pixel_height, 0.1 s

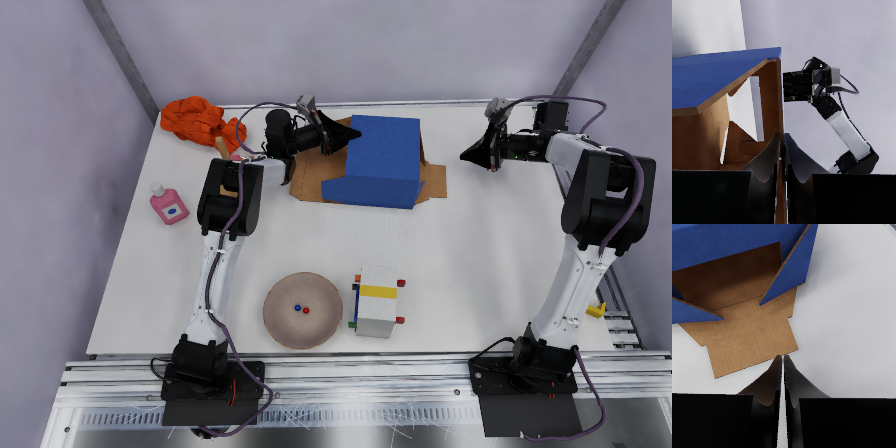R 301 771 642, -84 35 41, 44 0 90, 0. L 31 738 685, 93 -3 38, -2 -100 -3, 3. Camera 855, -2 86 50, 100 2 0

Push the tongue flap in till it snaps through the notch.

R465155085 L355142106496508502497
